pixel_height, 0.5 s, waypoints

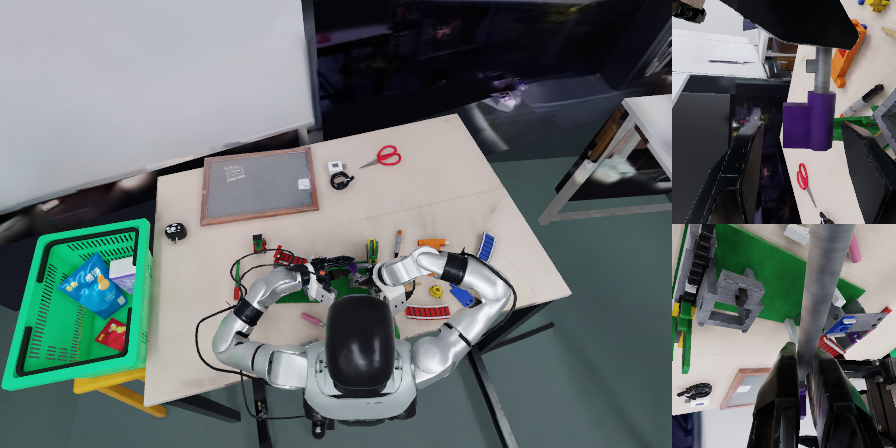R 45 907 369, -44 87 20, -79 -27 -54, 8. L 10 899 410, 92 24 32, -17 95 -24, 43. Camera 1095, -2 86 51, 100 2 0

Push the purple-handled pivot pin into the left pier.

R363282189501500499492 L351265194500500500499
